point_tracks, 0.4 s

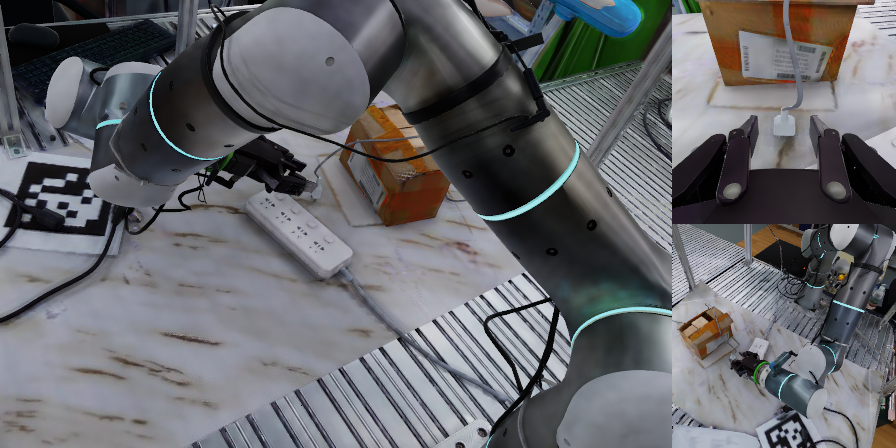R -56 -86 1114, 68 20 70, 38 72 -58, 47. Camera 794, 23 -68 -70
0: (253.6, 158.2, 1.030)
1: (298.4, 164.3, 1.134)
2: (311.6, 189.3, 1.095)

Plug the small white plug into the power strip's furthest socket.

0: (256.2, 160.2, 1.036)
1: (301.1, 166.0, 1.139)
2: (313.9, 191.0, 1.101)
